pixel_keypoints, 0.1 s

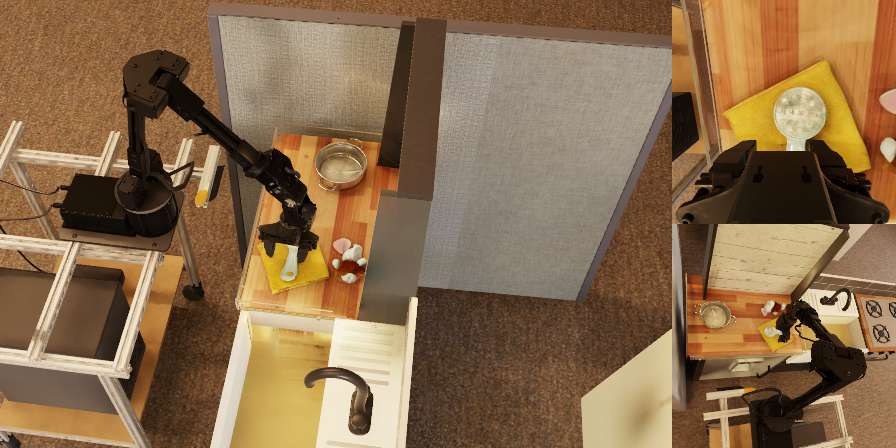R -83 47 1398, -10 55 83, 98 18 -1, 41. Camera 1209, 0 -57 -82

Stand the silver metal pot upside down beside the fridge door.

R458467486437513494481525491
